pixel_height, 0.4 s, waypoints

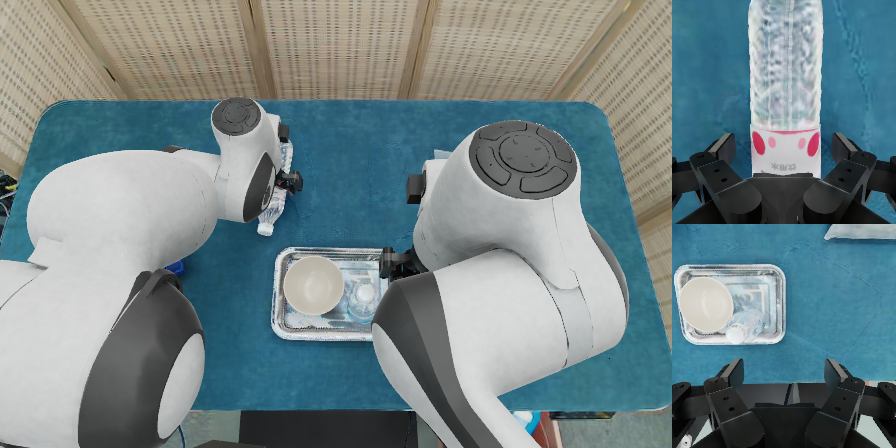R 124 573 144, 0 100 0, 100 0 -3, 72. L -144 826 406, -1 99 13, 99 2 -11, 85. Camera 867, 0 93 36, 100 0 0

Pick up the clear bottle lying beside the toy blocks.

R426278294500500500499 L274185029502501498496
